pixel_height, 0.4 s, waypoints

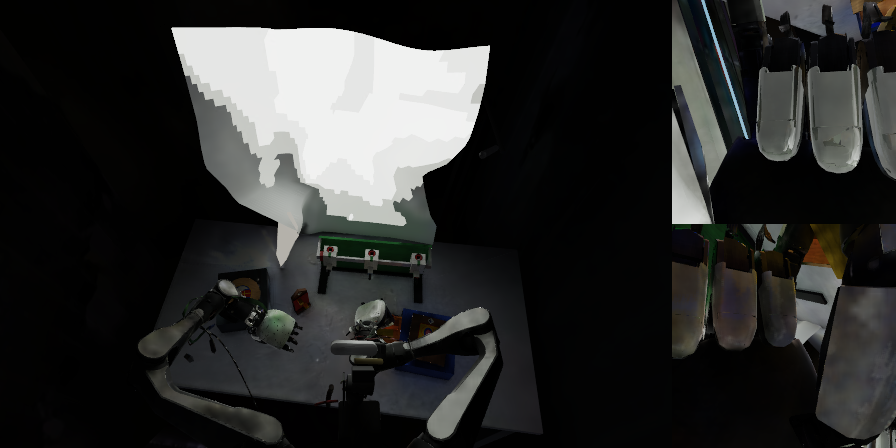R 110 1217 425, -14 99 2, -7 1 -100, 18, tips 44 94 68, 47 50 74, 26 76 7, 41 75 -7, 54 72 -21. L -196 1190 388, -19 85 -48, 95 5 -30, 33, tips 46 -99 68, 45 -41 71, 25 -71 7, 30 -78 -17, 50 -69 -22. Camera 1288, -1 83 56, 100 2 0

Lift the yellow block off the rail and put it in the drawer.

R378335049500502500482t500501500i500499500 L276342097500501499503t501501499i500500500r500500500
